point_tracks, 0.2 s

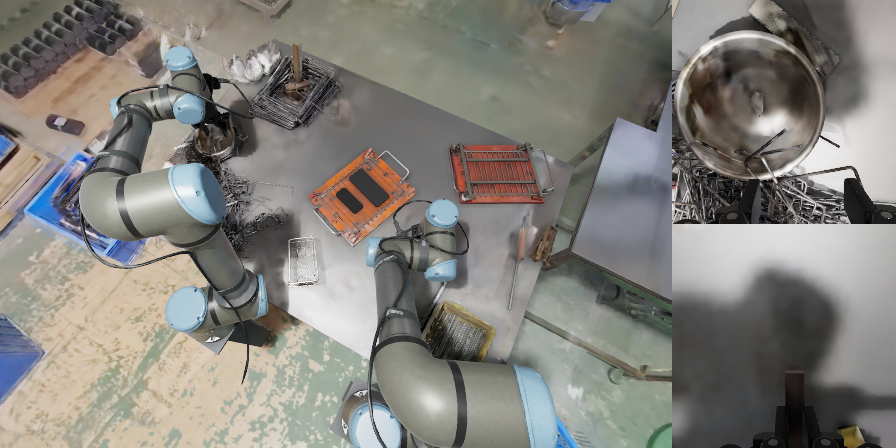R 270 88 1140, 0 37 93, -34 -87 35, 12. L -405 -309 1184, 0 37 93, 100 4 -2, 58. Camera 1150, 0 -37 -93
0: (427.4, 238.8, 1.028)
1: (420.7, 255.4, 1.134)
2: (416.5, 246.4, 1.145)
10: (204.1, 109.4, 1.073)
11: (228.1, 133.5, 1.184)
12: (205.3, 132.7, 1.185)

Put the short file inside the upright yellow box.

0: (435.5, 257.1, 0.977)
1: (426.8, 270.7, 1.085)
2: (424.1, 264.8, 1.092)
10: (226.0, 120.4, 1.069)
11: (247.6, 144.7, 1.178)
12: (225.5, 141.8, 1.183)
